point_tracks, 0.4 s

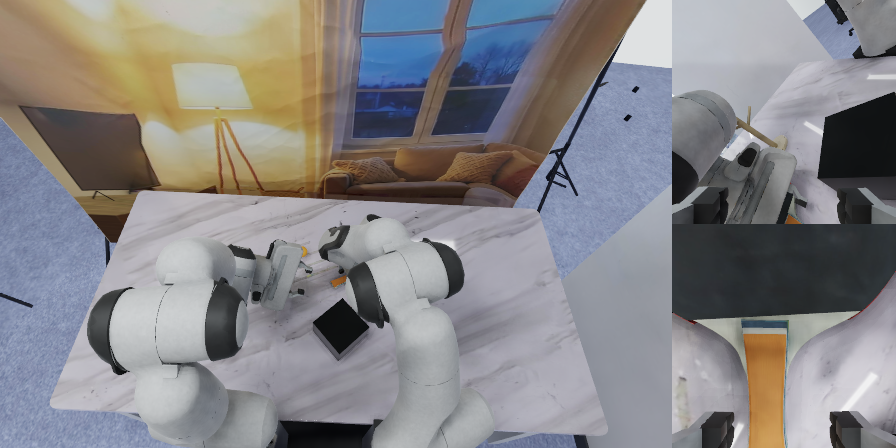R 35 183 1305, -30 68 67, 49 71 -50, 53. L -91 164 1107, 91 25 33, -34 91 23, 59. Camera 1217, 2 -57 -82
0: (358.5, 255.9, 1.225)
1: (340.9, 269.7, 1.323)
2: (351.9, 286.6, 1.287)
10: (263.8, 272.5, 1.067)
11: (300.0, 293.2, 1.116)
12: (308.7, 268.9, 1.098)

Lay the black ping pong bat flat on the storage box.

0: (357.6, 257.2, 1.246)
1: (340.3, 270.0, 1.345)
2: (350.2, 286.5, 1.310)
10: (263.8, 272.5, 1.067)
11: (300.0, 293.3, 1.116)
12: (308.7, 268.9, 1.098)
